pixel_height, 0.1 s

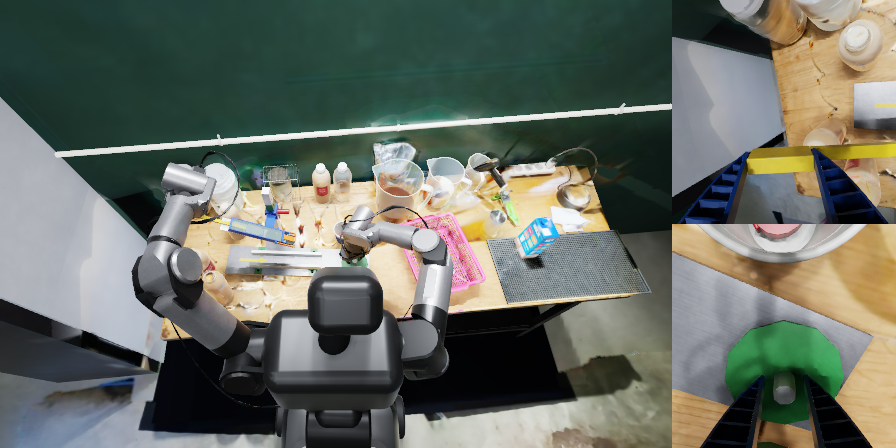R 53 1303 598, -2 100 4, 94 0 35, 34. L -500 958 624, -42 86 27, 89 45 -4, 55. Camera 1344, -1 86 51, 100 2 0

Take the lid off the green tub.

R355261044500500500501 L186211386500500500484
